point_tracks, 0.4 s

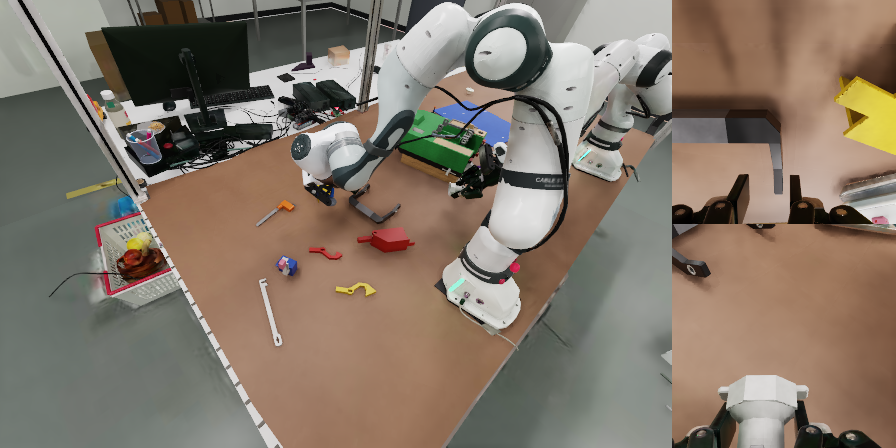R 440 -123 1067, -67 31 68, 19 -81 55, 45. L 57 -129 1041, 41 19 89, -71 -55 44, 32. Camera 752, 7 -67 -74
0: (488.3, 177.2, 0.986)
1: (455.4, 197.4, 1.049)
2: (454.7, 184.3, 1.085)
10: (338.6, 177.1, 0.934)
11: (346.6, 184.7, 1.053)
12: (357.2, 191.8, 1.030)

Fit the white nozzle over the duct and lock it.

0: (500.3, 165.7, 0.970)
1: (465.1, 181.7, 1.044)
2: (465.7, 177.8, 1.060)
10: (338.6, 177.1, 0.934)
11: (346.5, 184.7, 1.053)
12: (357.2, 191.8, 1.030)
